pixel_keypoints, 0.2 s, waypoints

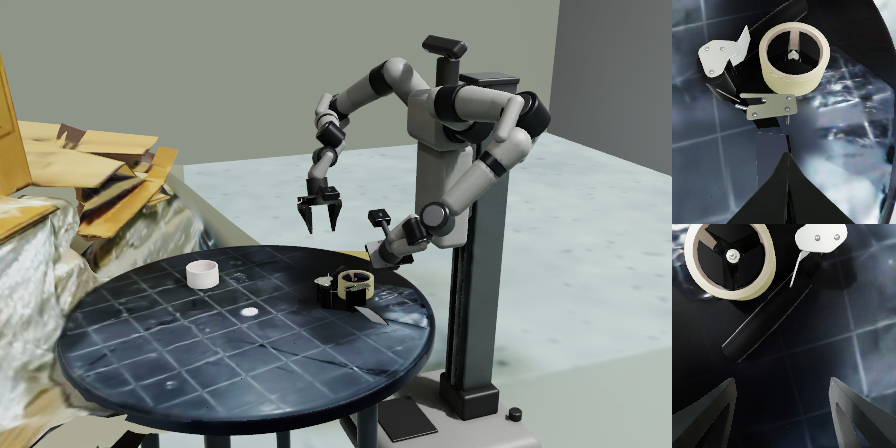R -37 11 1928, 10 99 4, -94 11 -33, 59. L 98 103 1717, -27 44 86, 93 -13 36, 0. Camera 827, 0 -94 -34

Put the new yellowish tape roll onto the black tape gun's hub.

R482439500502504501471509499 L558534500545564500537566500
